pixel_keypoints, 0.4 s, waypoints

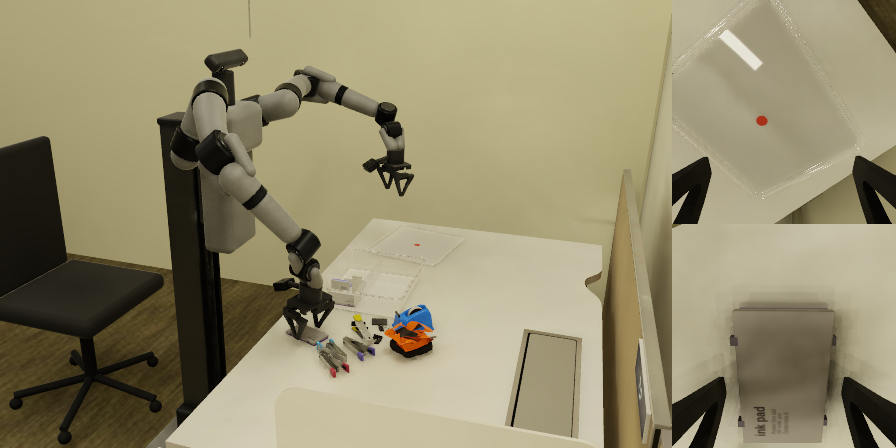R -72 263 1700, -9 90 42, 65 -27 71, 74. L 191 -114 2219, 0 94 34, -42 -31 86, 89. Camera 850, 0 -94 -34

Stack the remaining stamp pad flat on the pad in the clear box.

R475597501463666507480651494 L559395500550442500566455500
